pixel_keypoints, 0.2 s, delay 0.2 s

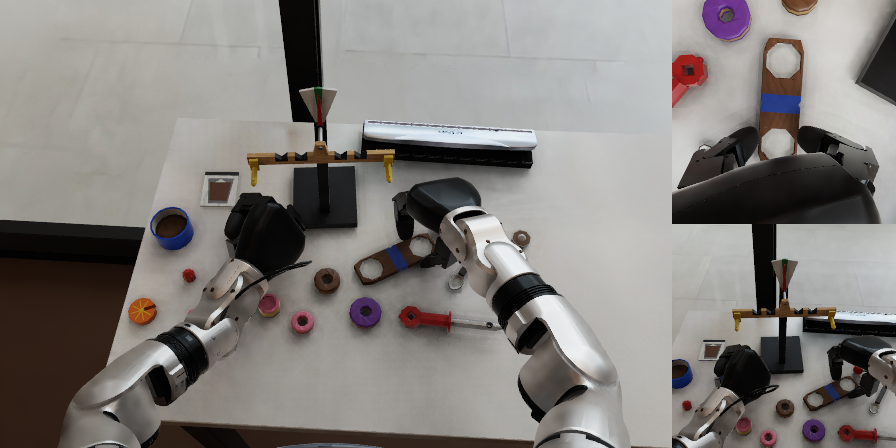R 108 28 790, -22 59 78, -49 -76 43, 38, tips -14 51 127, -13 95 123, -48 37 56. L -112 6 803, -40 -9 91, 79 -55 29, 14, tips 20 75 120, 23 95 125, 51 42 48. Camera 709, -1 -50 -86

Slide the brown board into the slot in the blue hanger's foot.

R611448501583540511575523491 L446522500425501497413513503i500500500
